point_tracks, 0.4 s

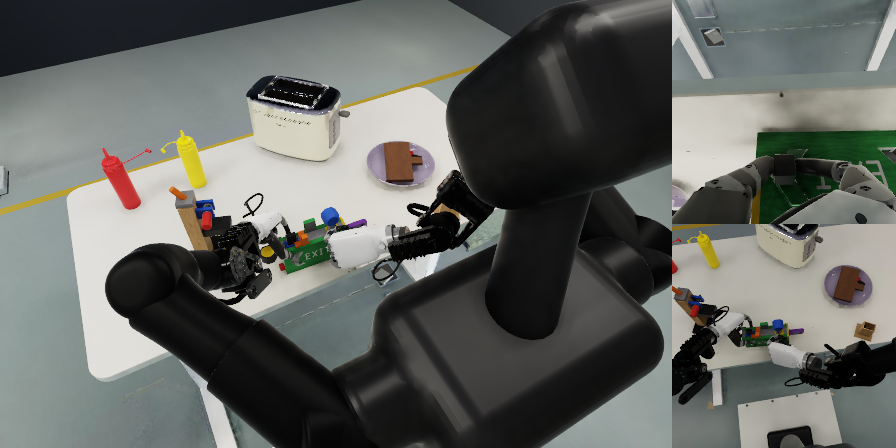R 18 67 960, -21 16 96, -92 30 -25, 14, tips -21 121 183, -23 160 202, -34 117 152, -55 123 145, -76 129 139. L -103 47 936, 59 47 66, -14 -75 65, 48, tips 20 123 171, 22 205 183, 30 145 130, 52 150 125, 74 154 119. Camera 811, 0 -66 -75
0: (357.5, 247.6, 0.844)
1: (350.6, 250.6, 0.964)
2: (337.2, 255.3, 0.955)
3: (-0.021, 0.121, 0.183)
4: (-0.023, 0.160, 0.202)
5: (-0.034, 0.117, 0.152)
6: (-0.055, 0.123, 0.145)
7: (-0.076, 0.129, 0.139)
10: (251.7, 219.5, 0.857)
11: (289.1, 233.3, 0.958)
12: (291.3, 256.9, 0.914)
13: (0.020, 0.123, 0.171)
14: (0.022, 0.205, 0.183)
15: (0.030, 0.145, 0.130)
16: (0.052, 0.150, 0.125)
17: (0.074, 0.154, 0.119)

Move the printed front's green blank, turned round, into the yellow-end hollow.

0: (356.4, 245.0, 0.845)
1: (346.2, 249.7, 0.963)
2: (338.3, 252.5, 0.958)
4: (-0.023, 0.159, 0.202)
10: (250.6, 219.6, 0.856)
11: (288.6, 241.5, 0.943)
12: (289.3, 248.4, 0.930)
14: (0.022, 0.204, 0.183)
